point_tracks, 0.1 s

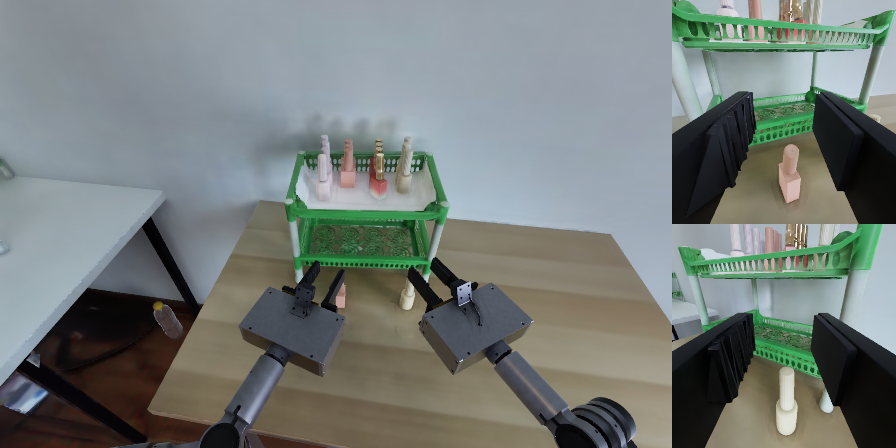R 164 88 583, -43 -59 69, 90 -30 31, 41. L -17 94 590, 41 -59 69, 91 28 -31, 41. Base. Head 0 42. Camera 613, -1 -74 -67
0: (473.6, 325.1, 0.501)
1: (412.1, 278.1, 0.574)
2: (439.4, 266.5, 0.593)
10: (294.2, 328.3, 0.507)
11: (342.0, 280.4, 0.580)
12: (312.3, 269.6, 0.599)
base: (0.000, 0.000, 0.000)
head: (0.000, 0.732)

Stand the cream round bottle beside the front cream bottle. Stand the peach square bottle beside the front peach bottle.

0: (473.4, 328.4, 0.504)
1: (412.2, 281.3, 0.577)
2: (439.5, 269.6, 0.596)
10: (294.9, 331.0, 0.511)
11: (342.5, 283.2, 0.585)
12: (312.6, 272.3, 0.603)
